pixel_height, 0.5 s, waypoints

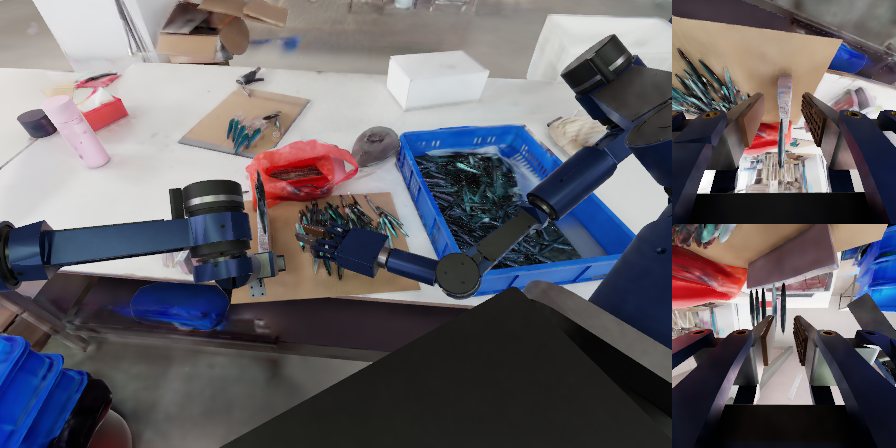R -66 537 453, -86 18 48, -48 1 -88, 19. L -155 559 381, -10 81 57, -98 0 -18, 38. Base. Head -27 48. Camera 683, 0 74 67, 100 0 0

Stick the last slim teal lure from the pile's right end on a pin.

done
